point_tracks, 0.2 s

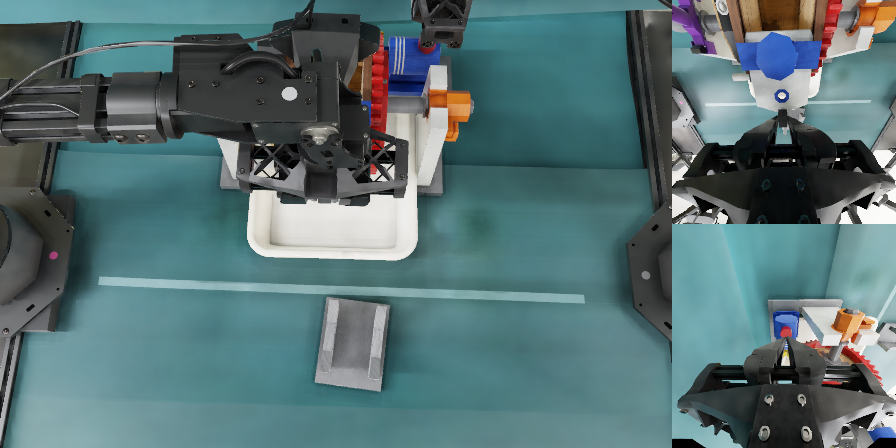R 116 -243 727, 1 30 95, -3 95 -30, 0. L -12 -34 608, 1 22 97, 100 4 -2, 14. Camera 785, -1 -30 -95
0: (446.9, -45.6, 0.613)
1: (430.5, 19.5, 0.730)
2: (430.8, 33.3, 0.724)
10: (320.7, 150.7, 0.491)
11: (341.2, 191.4, 0.608)
12: (308.2, 190.0, 0.608)

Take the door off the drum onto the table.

0: (446.8, -45.6, 0.613)
1: (430.6, 19.5, 0.730)
2: (430.8, 33.4, 0.724)
10: (317.7, 163.4, 0.488)
11: (337.0, 202.2, 0.605)
12: (307.2, 200.4, 0.605)
